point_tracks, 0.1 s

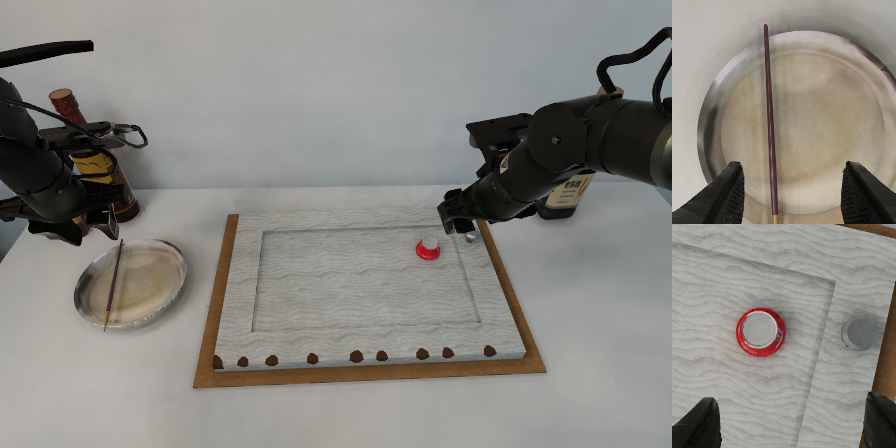R 185 -7 568, -13 33 93, 95 -22 21, 60. L -328 11 560, 0 52 85, 99 -14 9, 40. Camera 540, -2 -70 -72
0: (517.8, 180.8, 0.456)
1: (444.9, 225.0, 0.560)
2: (496.3, 212.3, 0.576)
10: (40.0, 176.8, 0.458)
11: (116.8, 228.7, 0.563)
12: (70.5, 234.9, 0.557)

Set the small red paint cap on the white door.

0: (495.3, 181.8, 0.481)
1: (431.2, 228.5, 0.582)
2: (480.4, 214.9, 0.600)
10: (50.6, 177.7, 0.486)
11: (120.4, 230.9, 0.588)
12: (76.3, 237.6, 0.581)
